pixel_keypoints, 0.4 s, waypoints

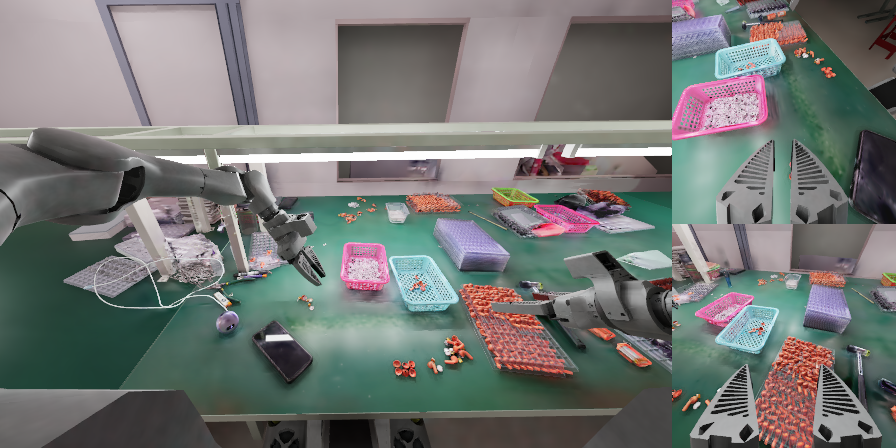R 448 192 564, -18 27 95, 97 -13 22, 118. L -53 167 711, 53 80 30, -27 49 -83, 30. Base. Camera 570, -1 -88 -47

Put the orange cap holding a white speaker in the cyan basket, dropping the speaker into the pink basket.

R736620500657624500701607500 L444551530461605519471585526 B500500500
